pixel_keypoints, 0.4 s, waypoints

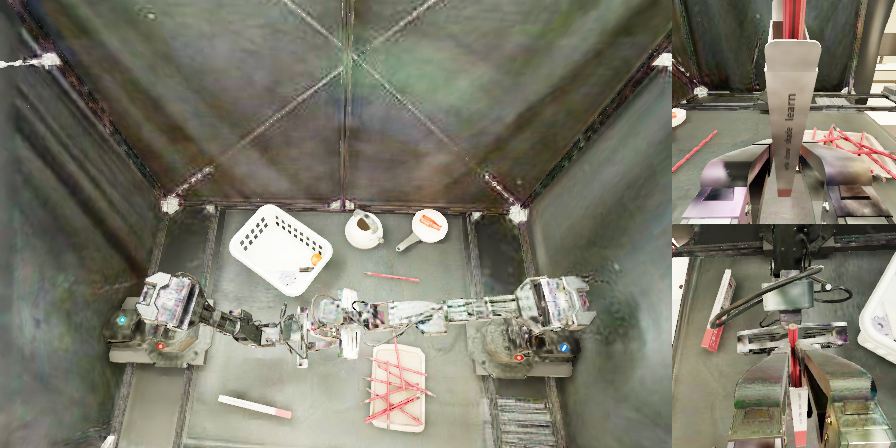R -44 252 963, -77 28 57, 1 -89 45, 3. L 5 298 1070, 100 1 5, 1 90 -43, 16. Camera 1234, 0 -44 -90

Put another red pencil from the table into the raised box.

R523650516484676509484644521 L457668500502673503502661497
